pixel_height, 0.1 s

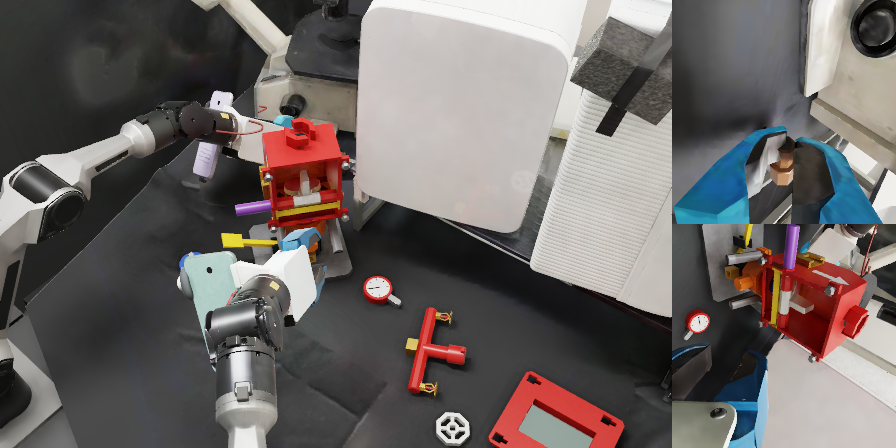R -32 866 648, 13 58 80, -26 -76 60, 32. L -37 1073 1036, 65 62 44, 21 -70 68, 11. Camera 1119, 0 78 63, 100 0 0

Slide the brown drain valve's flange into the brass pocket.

R313253253500500500501 L300138095501499503489
